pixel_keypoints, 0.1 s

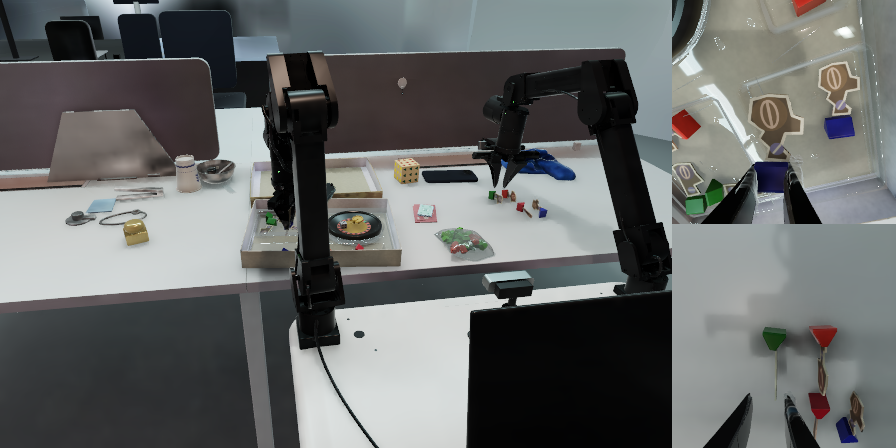R 422 -105 1220, -3 88 48, 99 -3 13, 24. L -104 -7 1035, 1 89 46, -30 44 -85, 20. Camera 559, 0 -88 -48

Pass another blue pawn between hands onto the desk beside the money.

R677365485652431484671435485 L461404499465488496468481488
